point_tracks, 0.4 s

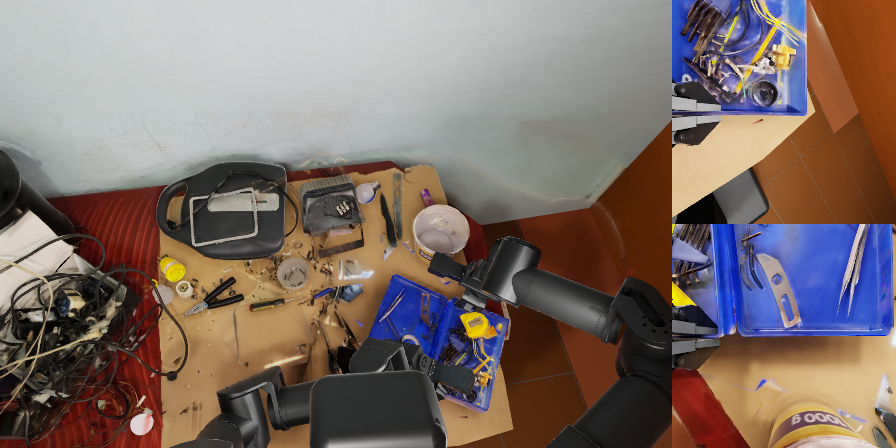R 313 194 1248, -9 40 91, 43 -81 40, 5. L 235 384 1147, 49 56 67, -36 83 -42, 4. Camera 1292, 0 -45 -89
0: (478.7, 288.6, 1.138)
1: (460.3, 306.6, 1.243)
2: (463.7, 297.8, 1.252)
10: (418.9, 373.3, 1.067)
11: (437.5, 397.1, 1.142)
12: (440.4, 386.9, 1.153)

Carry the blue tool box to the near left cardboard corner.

0: (478.4, 288.1, 1.136)
1: (460.0, 305.4, 1.241)
2: (462.7, 298.4, 1.249)
10: (418.8, 372.8, 1.066)
11: (437.8, 395.4, 1.143)
12: (440.2, 386.8, 1.151)
